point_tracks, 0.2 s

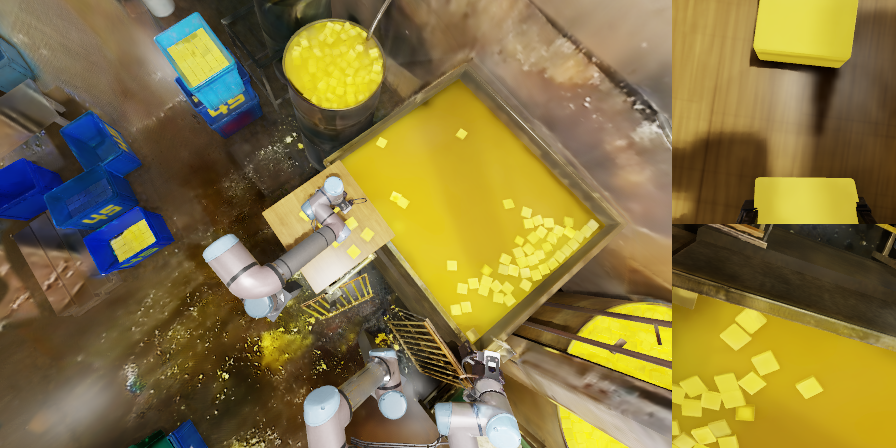R 499 442 947, 28 -26 93, -81 -58 8, 88. L -2 -88 1355, 2 20 98, -73 67 -12, 50. Camera 2077, 0 -16 -99
0: (485.0, 375.5, 0.836)
1: (490.1, 358.6, 0.942)
2: (464.1, 339.7, 0.951)
10: (335.0, 199.7, 1.238)
11: (330.5, 211.2, 1.351)
12: (340.6, 202.0, 1.359)

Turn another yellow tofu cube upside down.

10: (329.8, 194.6, 1.251)
11: (330.6, 211.0, 1.353)
12: (340.7, 201.8, 1.361)
